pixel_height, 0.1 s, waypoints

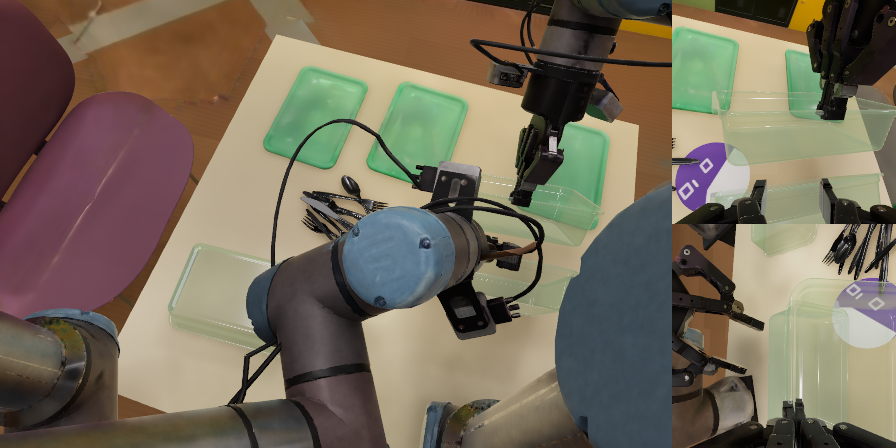R 257 555 300, -14 77 -62, 17 63 75, 3. L 186 567 236, 46 81 37, 87 -32 -38, 45. Camera 769, 0 91 42, 100 0 0

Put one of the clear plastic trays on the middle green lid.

R521200215515500497497 L473243203499500500501
